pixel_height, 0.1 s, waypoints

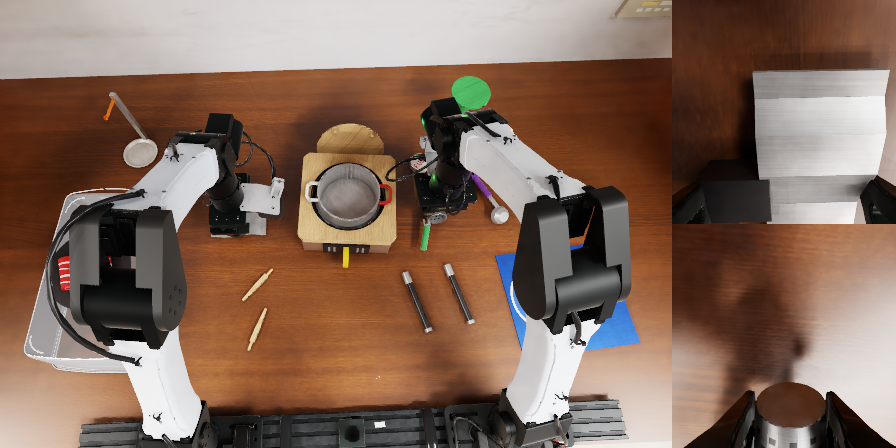R 193 761 329, 1 100 -4, 99 -1 10, 35. L -195 780 318, -1 100 -1, 5 -1 -100, 70. Camera 796, 0 93 36, 100 0 0

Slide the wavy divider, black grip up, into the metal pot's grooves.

R440195081504500501465 L240212037503484499459
